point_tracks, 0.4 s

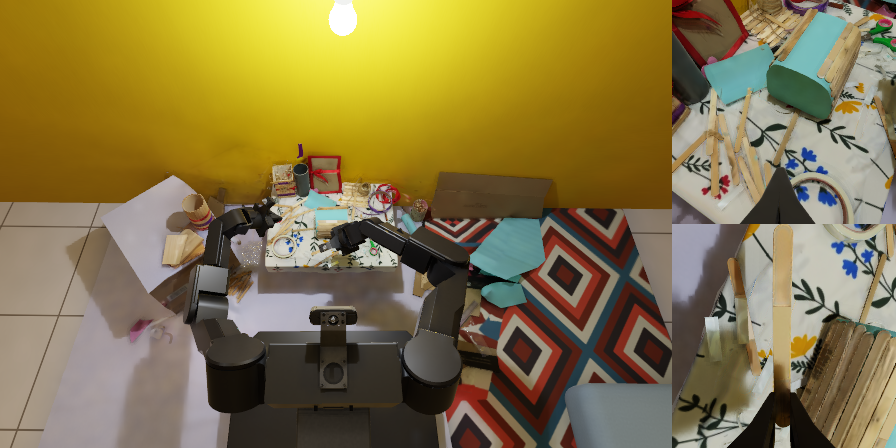R 1 71 1369, -37 24 90, -39 -92 9, 8. L -199 -18 1352, 70 -5 71, 49 77 -42, 0. Camera 1321, 1 -49 -87
0: (349.9, 236.8, 1.262)
1: (337.8, 247.6, 1.368)
2: (334.8, 240.4, 1.371)
10: (249.9, 220.6, 1.266)
11: (280.5, 221.1, 1.348)
12: (278.0, 216.8, 1.356)

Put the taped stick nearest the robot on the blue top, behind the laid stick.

0: (351.5, 213.3, 1.227)
1: (340.9, 226.3, 1.335)
2: (339.5, 219.9, 1.340)
